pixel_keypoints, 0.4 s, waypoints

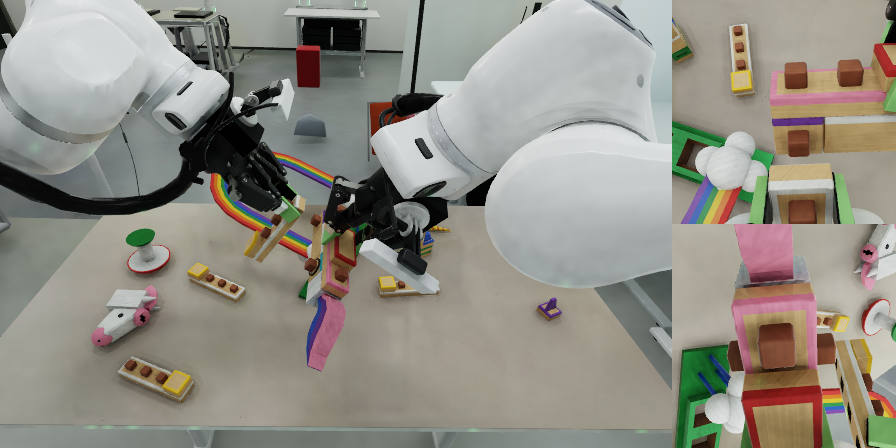R 4 22 484, -57 48 66, -81 -46 -37, 32. L -68 -25 523, 62 62 48, 0 62 -79, 31. Camera 584, 2 -79 -61

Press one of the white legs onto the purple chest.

R564454501509530490496519513 L394389501456482526457470478
